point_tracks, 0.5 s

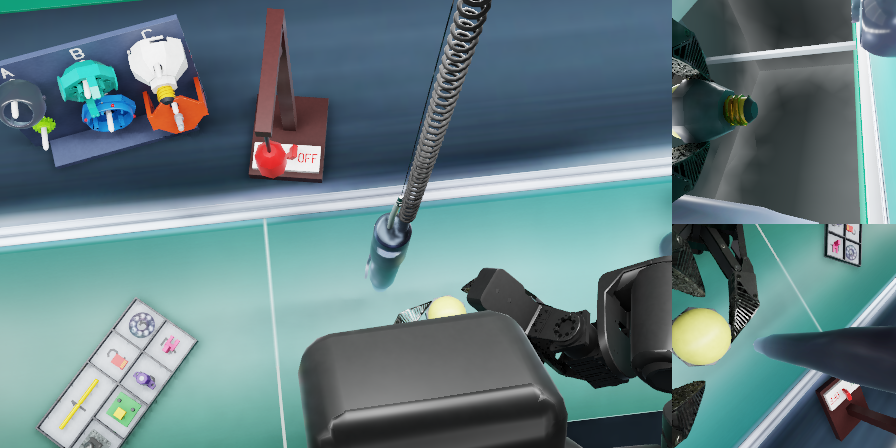R 154 124 1039, -49 -5 87, 52 -82 24, 76. L 154 123 1045, 50 -86 4, -86 -50 13, 54. Camera 1217, 0 -29 -96
0: (508.8, 330.2, 0.934)
1: (431.2, 344.9, 1.027)
2: (465.3, 285.4, 1.051)
10: (404.5, 389.6, 1.040)
11: (424.5, 299.7, 1.050)
12: (471.9, 327.2, 1.040)

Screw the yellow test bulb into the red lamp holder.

0: (525.9, 335.8, 0.908)
1: (444.1, 351.3, 1.000)
2: (479.9, 288.3, 1.024)
10: (404.7, 389.5, 1.040)
11: (428.9, 301.9, 1.048)
12: (467.9, 324.5, 1.040)
